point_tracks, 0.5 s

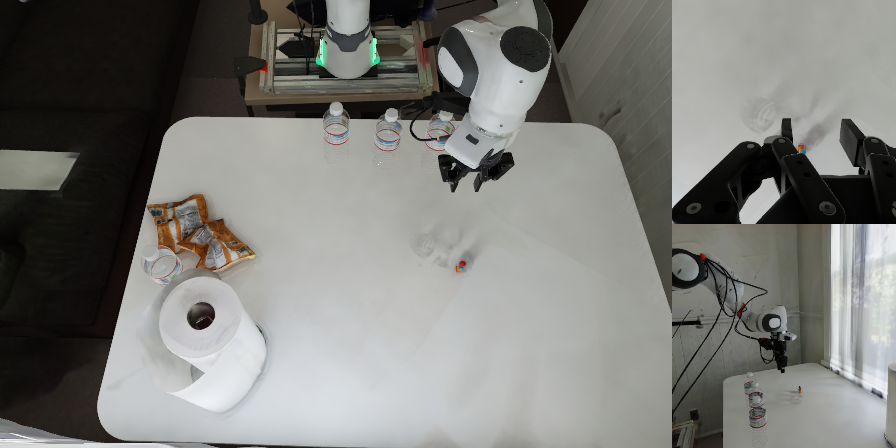R 263 -80 879, 3 46 89, 100 -3 -1, 44. Camera 924, 0 -45 -89
0: (480.9, 148.9, 0.773)
1: (449.1, 185.4, 0.880)
2: (480.6, 184.5, 0.879)

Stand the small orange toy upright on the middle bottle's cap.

0: (486.3, 225.7, 0.796)
1: (453.5, 251.5, 0.904)
2: (484.1, 251.4, 0.903)
